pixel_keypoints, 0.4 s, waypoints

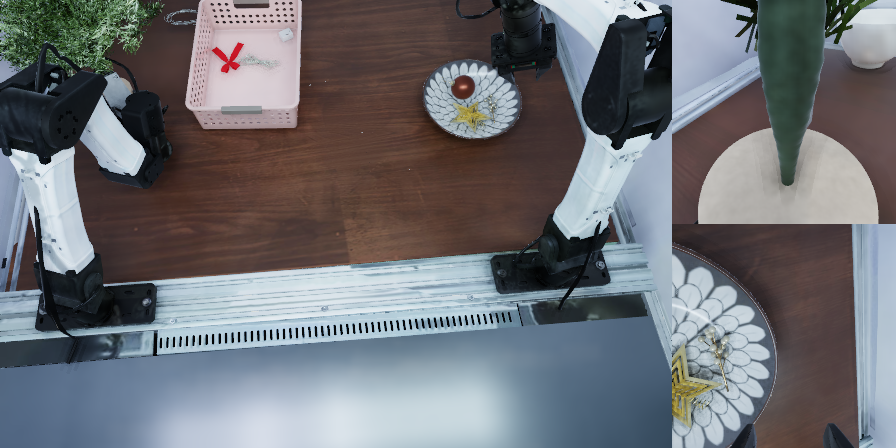R 346 -272 891, 37 34 86, 93 -5 -38, 36. L -445 -248 996, -60 -60 52, 79 -54 29, 67. Camera 843, -1 -39 -92

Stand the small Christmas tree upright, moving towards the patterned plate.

R685212500669283501706275499 L307359492299300485267326492
